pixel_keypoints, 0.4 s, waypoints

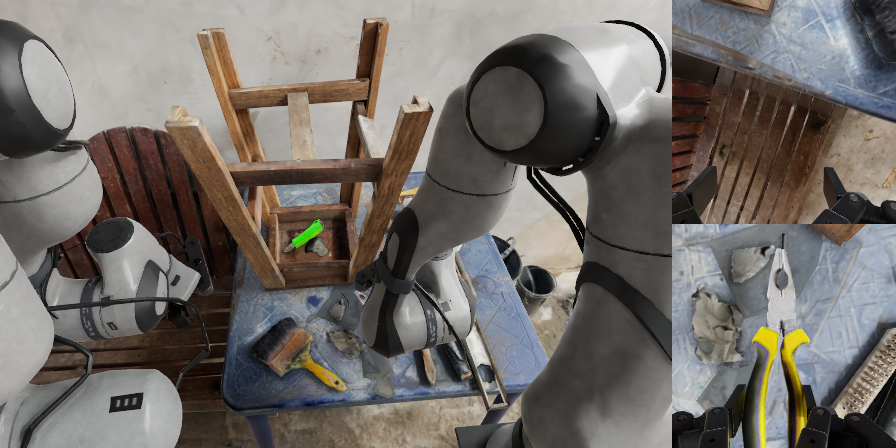R 122 234 929, -9 58 81, 77 -47 42, 50. L -345 177 917, -1 47 88, 38 82 -43, 88. Camera 922, -1 -68 -73

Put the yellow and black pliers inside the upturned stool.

R565616494548654504558643486 L330589500355650498345583502
